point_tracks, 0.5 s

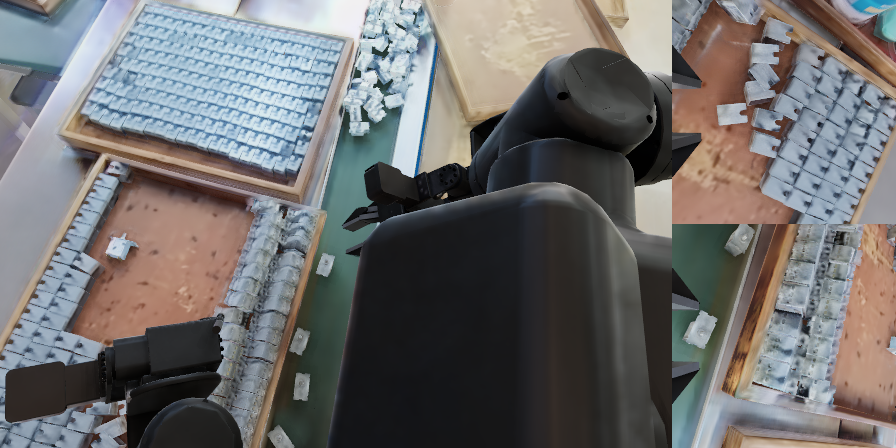R 31 24 797, -71 36 60, -11 -90 42, 39. L -239 214 604, -40 45 80, -25 -89 37, 34. Camera 830, 0 -42 -91
0: (413.5, 210.8, 0.725)
1: (357.0, 255.0, 0.785)
2: (352.6, 222.2, 0.810)
10: (154.3, 376.3, 0.508)
11: (143.2, 372.8, 0.614)
12: (147.5, 417.2, 0.594)

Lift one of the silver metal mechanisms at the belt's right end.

0: (411.4, 216.5, 0.726)
1: (355.5, 259.8, 0.787)
2: (351.3, 227.6, 0.811)
10: (156.2, 366.4, 0.514)
11: (145.2, 366.8, 0.620)
12: (151.7, 409.6, 0.600)
